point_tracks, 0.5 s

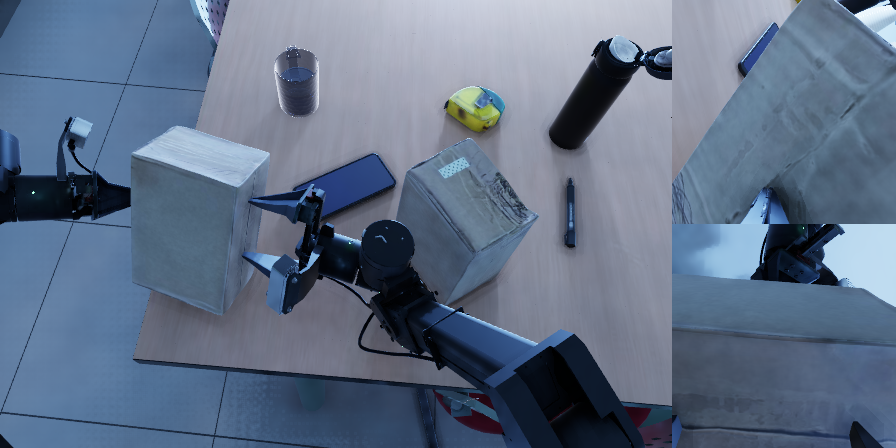R -107 8 682, -95 -30 12, 19 -82 -54, 84. L -265 -38 697, 87 -6 49, 49 -5 -87, 0. Camera 758, 1 -46 -89
0: (340.8, 257.2, 0.668)
1: (251.9, 260.3, 0.710)
2: (259.9, 197.0, 0.654)
10: (40.9, 199.3, 0.638)
11: (143.2, 195.2, 0.688)
12: (140.9, 196.6, 0.706)

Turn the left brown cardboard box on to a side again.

0: (336.6, 263.2, 0.699)
1: (242.9, 274.9, 0.704)
2: (265.5, 203.9, 0.718)
10: (66.3, 210.0, 0.672)
11: (162.4, 205.8, 0.715)
12: (160.7, 207.1, 0.733)
